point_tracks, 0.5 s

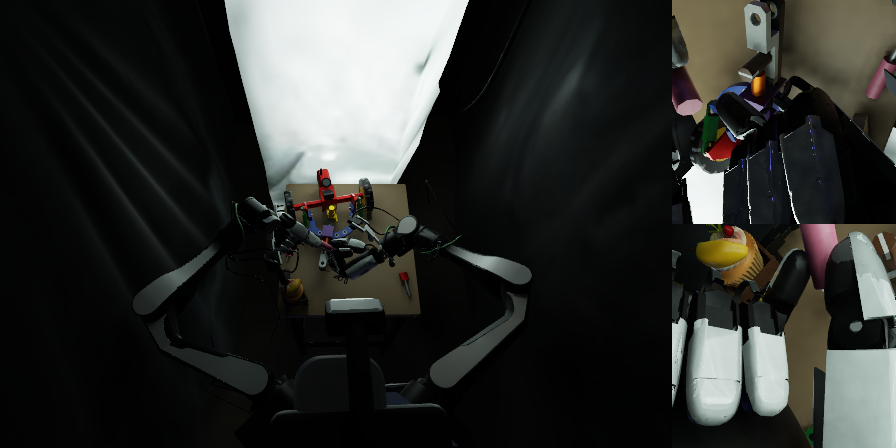R -14 73 1132, -46 -3 89, 55 -79 26, 14, tips 49 88 59, 51 48 64, 27 74 -2, 39 71 -18, 48 69 -36. L -62 58 1114, 93 11 35, -36 6 93, 24, tips 33 -103 64, 36 -44 71, 25 -74 9, 40 -72 -4, 57 -69 -15. Camera 1163, 1 -49 -87
0: (351.8, 253.2, 1.026)
1: (328.0, 253.8, 1.128)
2: (334.5, 244.2, 1.136)
3: (0.049, 0.088, 0.059)
4: (0.051, 0.048, 0.064)
5: (0.027, 0.074, -0.002)
6: (0.039, 0.071, -0.018)
7: (0.048, 0.069, -0.036)
10: (272.8, 240.3, 1.072)
11: (312.0, 244.5, 1.135)
12: (316.7, 244.3, 1.094)
13: (0.033, -0.103, 0.064)
14: (0.036, -0.044, 0.071)
15: (0.025, -0.074, 0.009)
16: (0.040, -0.072, -0.004)
17: (0.057, -0.069, -0.015)

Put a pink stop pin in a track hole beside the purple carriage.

0: (351.8, 253.2, 1.026)
1: (329.3, 251.8, 1.129)
2: (333.2, 246.2, 1.135)
10: (281.1, 240.5, 1.085)
11: (319.5, 245.1, 1.147)
12: (324.7, 245.0, 1.102)
